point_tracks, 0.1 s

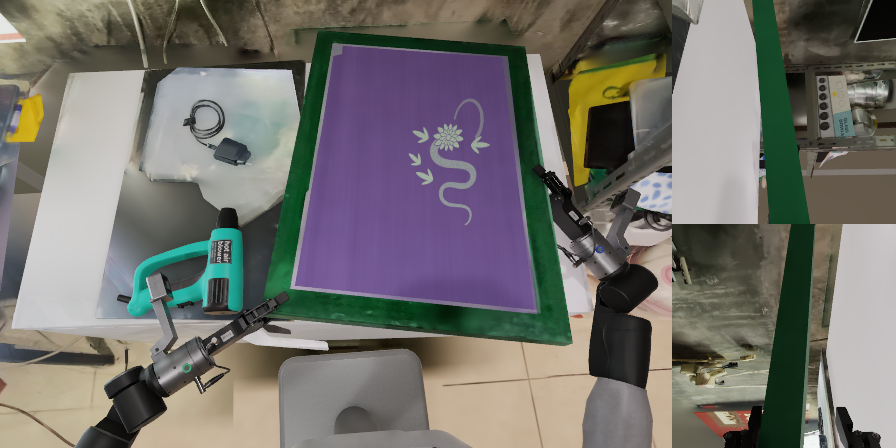R 383 -87 825, -58 -78 24, -7 35 94, 56. L -92 131 708, 83 -50 25, 8 -34 -94, 33. Camera 854, 0 -32 -95
0: (576.2, 227.6, 0.796)
1: (542.4, 170.6, 0.790)
2: (522.9, 187.8, 0.861)
10: (216.7, 343.2, 0.678)
11: (280.4, 299.4, 0.684)
12: (281.8, 304.8, 0.733)

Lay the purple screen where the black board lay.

0: (578.4, 228.5, 0.798)
1: (538.5, 177.2, 0.813)
2: (530.5, 184.0, 0.841)
10: (222.1, 344.2, 0.681)
11: (286.4, 303.3, 0.702)
12: (286.7, 305.3, 0.721)
